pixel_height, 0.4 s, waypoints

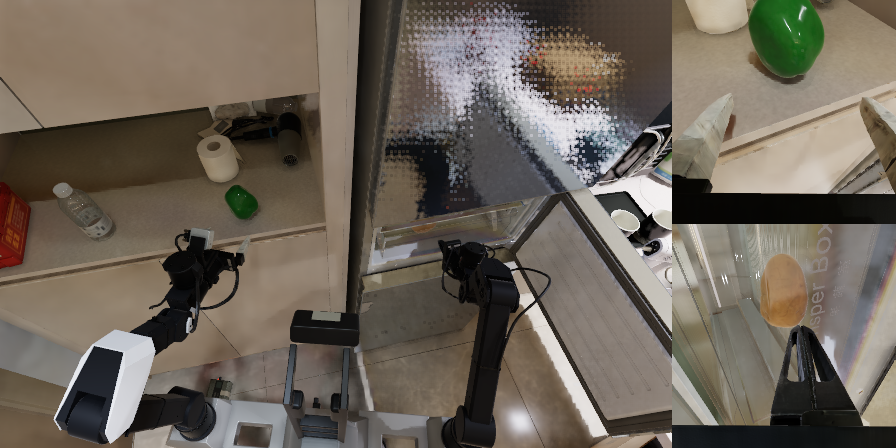R 334 984 601, -19 40 90, 7 91 -40, 0. L -272 731 466, 20 22 95, 98 1 -21, 100. Camera 1048, 0 82 57, 100 1 0

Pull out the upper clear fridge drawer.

R454243115509489501531 L227237317500500500501
